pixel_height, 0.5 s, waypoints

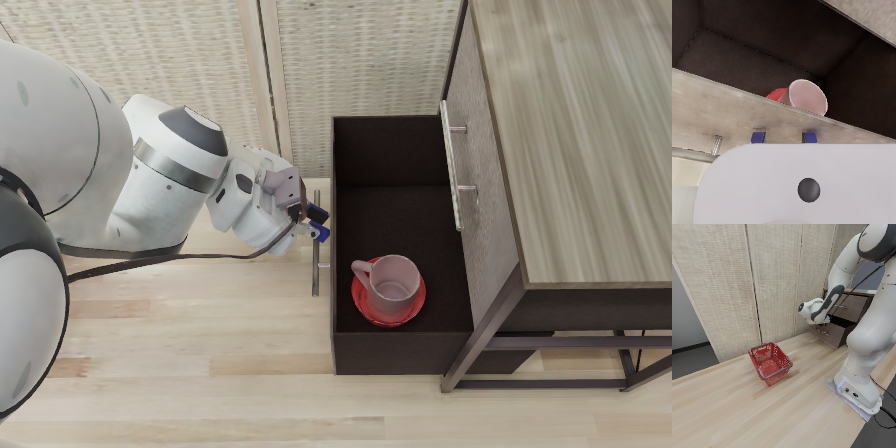R -36 662 394, 79 58 -18, 9 -40 -91, 33. Camera 868, -1 86 51, 100 2 0

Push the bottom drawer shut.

R375219205500499499501
